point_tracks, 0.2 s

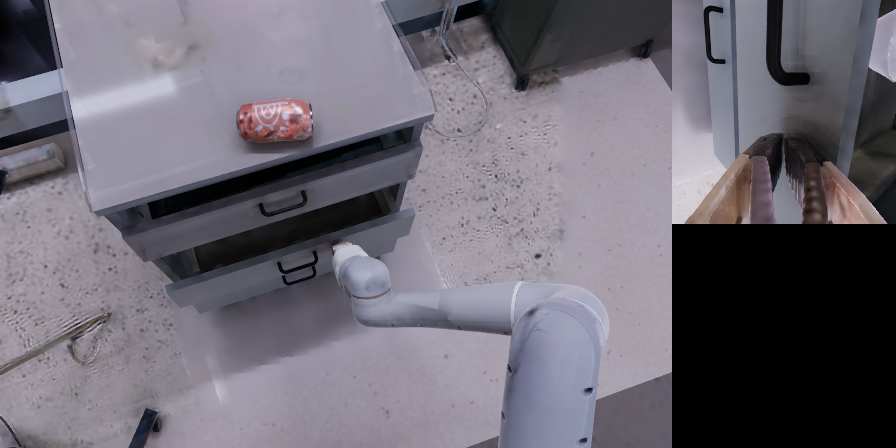R 4 60 1294, -25 -27 93, -30 -89 -33, 0. Camera 829, 0 -36 -93
0: (351.8, 266.9, 1.183)
1: (339.1, 253.3, 1.298)
2: (336.5, 245.8, 1.291)

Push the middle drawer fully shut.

0: (347.3, 257.2, 1.192)
1: (335.0, 244.5, 1.307)
2: (332.4, 237.0, 1.300)
